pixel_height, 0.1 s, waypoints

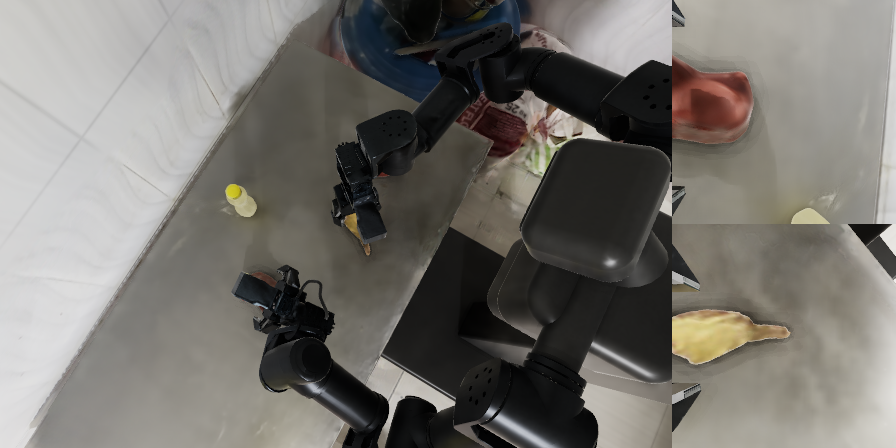R 48 993 230, 7 97 -22, -95 0 -31, 70. L -151 988 47, -48 85 23, 43 0 90, 107. Camera 1055, 0 98 21, 100 0 0

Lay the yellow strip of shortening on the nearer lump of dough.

R356217056503491500499 L269295066500500500500
